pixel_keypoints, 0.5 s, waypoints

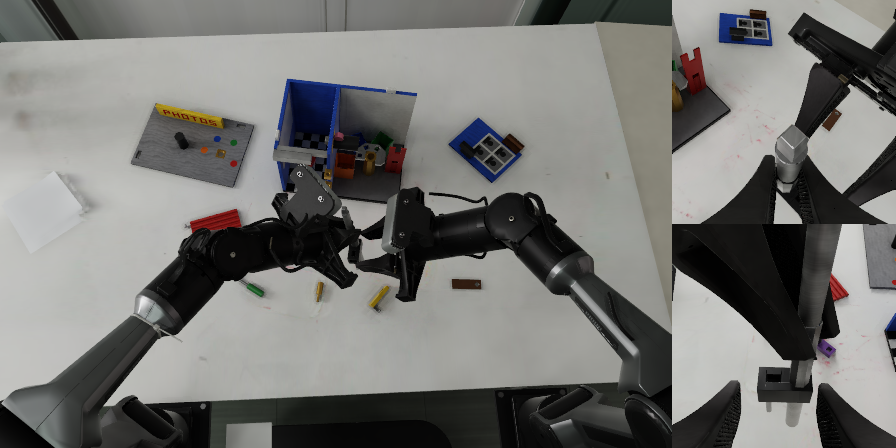R 48 37 789, -77 17 62, 14 -89 43, 44. L 17 10 765, 68 -11 73, 59 67 -45, 12. Camera 957, 1 -35 -94

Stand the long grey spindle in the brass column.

R637522470558561490571498488 L449528500516518503507504496
